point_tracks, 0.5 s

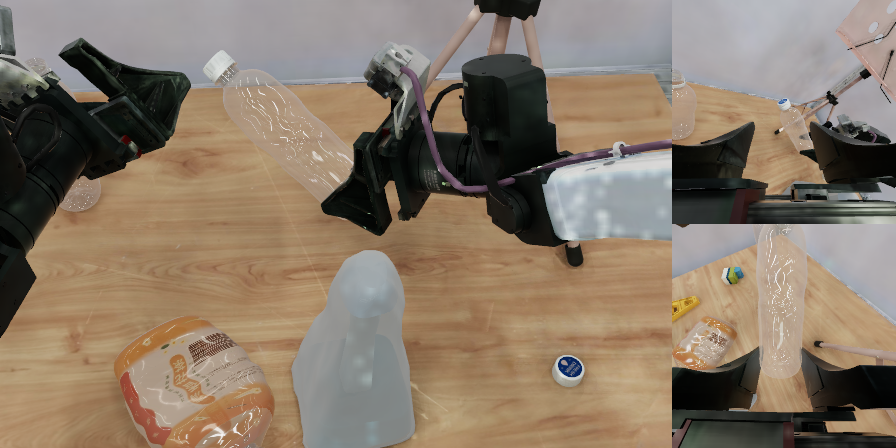R 10 -41 779, -86 -11 50, 45 -62 64, 56. L -177 -115 678, 28 -76 59, 78 -18 -60, 88. Camera 707, 0 -65 -76
0: (456.0, 194.7, 0.719)
1: (328.9, 206.1, 0.755)
2: (362.2, 162.3, 0.804)
10: (73.1, 194.9, 0.608)
11: (177.6, 77.5, 0.646)
12: (101.4, 111.5, 0.710)

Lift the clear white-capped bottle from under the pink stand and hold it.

0: (342.8, 138.6, 0.741)
1: (218.9, 120.2, 0.737)
2: (230.9, 99.3, 0.763)
10: (73.1, 194.8, 0.608)
11: (177.6, 77.4, 0.646)
12: (101.4, 111.4, 0.710)
